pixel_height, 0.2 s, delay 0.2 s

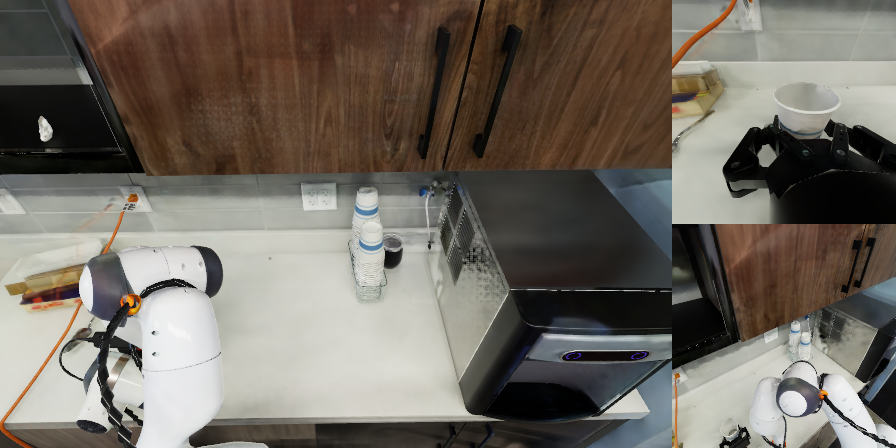R -545 976 606, 2 26 96, 100 0 -2, 74. Camera 1043, 0 69 72, 100 1 0

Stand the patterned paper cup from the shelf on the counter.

R159322072500500500515
